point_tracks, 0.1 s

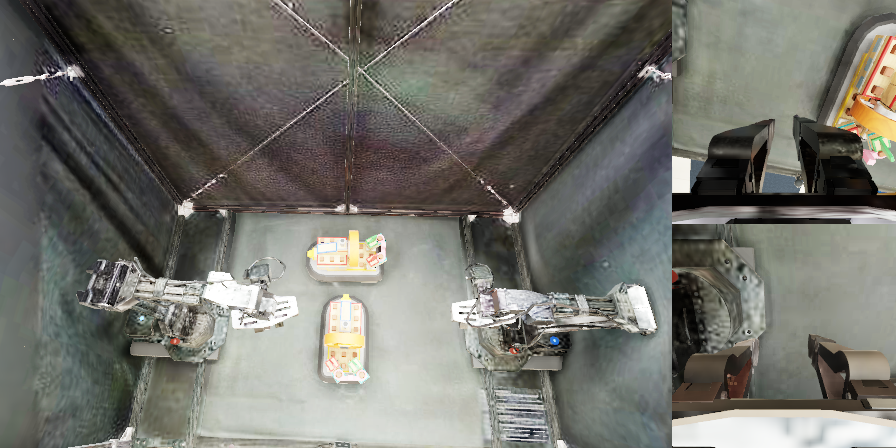R 362 266 1014, 0 45 89, -100 -3 1, 45. L -160 255 960, 3 45 89, 98 -21 7, 15. Camera 1228, 0 -44 -90
0: (487.1, 312.3, 0.907)
1: (483.3, 323.5, 1.014)
2: (459.0, 322.7, 1.015)
10: (263.2, 313.1, 0.853)
11: (279.6, 322.7, 0.962)
12: (266.0, 325.9, 0.959)

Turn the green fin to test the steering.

0: (487.1, 312.4, 0.907)
1: (483.3, 323.5, 1.014)
2: (459.0, 322.8, 1.015)
10: (252.5, 309.7, 0.868)
11: (268.7, 319.6, 0.976)
12: (255.3, 322.0, 0.974)
